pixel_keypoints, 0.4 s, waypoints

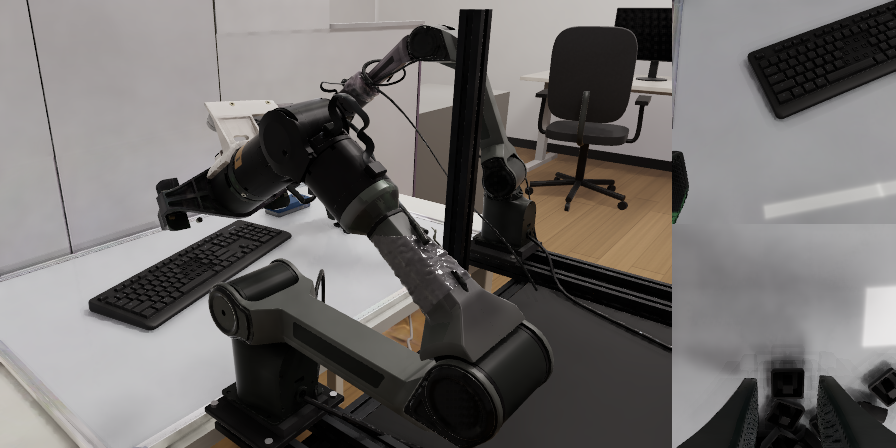R 1 -28 1273, 1 93 36, 66 -27 70, 26. L -153 -18 670, -56 28 78, 76 -19 61, 100. Camera 480, 0 -93 -36

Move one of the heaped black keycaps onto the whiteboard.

R498418506495498507506491503
